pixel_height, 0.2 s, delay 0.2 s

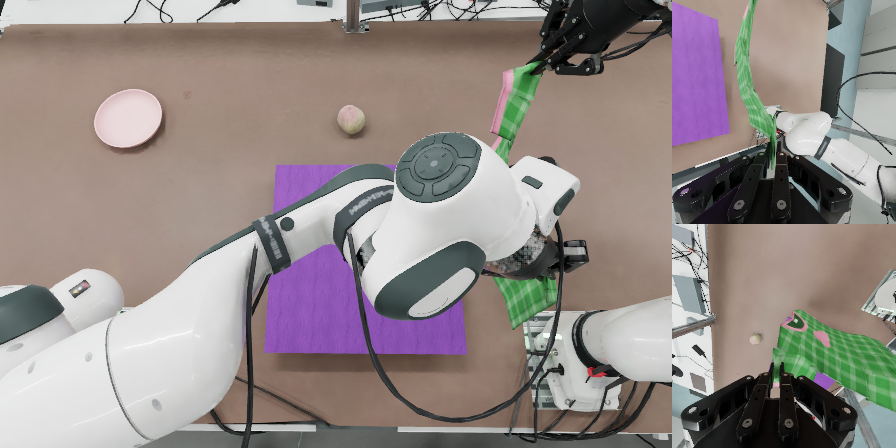R 316 541 448, -32 94 8, 29 18 -94, 12. L 287 570 115, 61 79 -7, 79 -62 -1, 12. Camera 1042, -2 95 32, 100 2 0

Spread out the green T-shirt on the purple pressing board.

R535065501499500501489 L545273472499500500488
